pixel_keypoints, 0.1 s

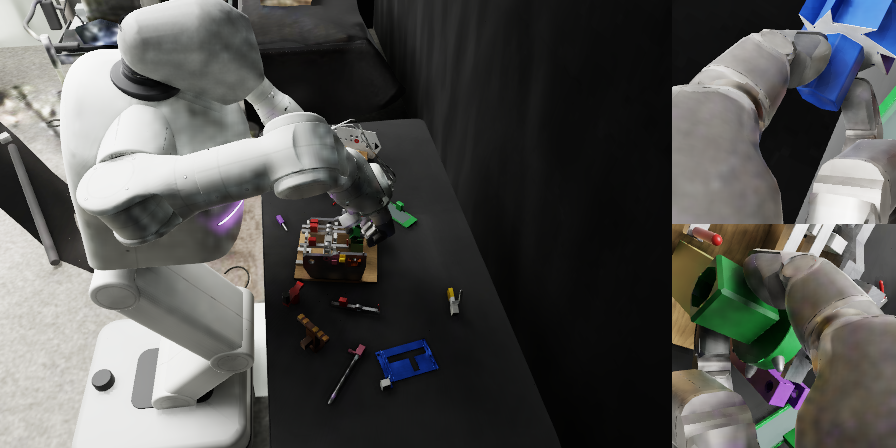R 46 24 1258, -52 53 67, -85 -41 -33, 18, tips -43 -81 195, -42 -108 196, -24 -78 97, -5 -82 91, 16 -87 80. L 62 -120 1435, 41 52 -75, 43 62 66, 14, tips -41 84 193, -43 107 194, -25 77 99, -5 79 94, 14 83 85. Camera 1058, 0 -69 -73

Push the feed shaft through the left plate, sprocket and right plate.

R545477503521519499515514504t500500500i500500500 L504412500522441497520434503t500499500i500500500
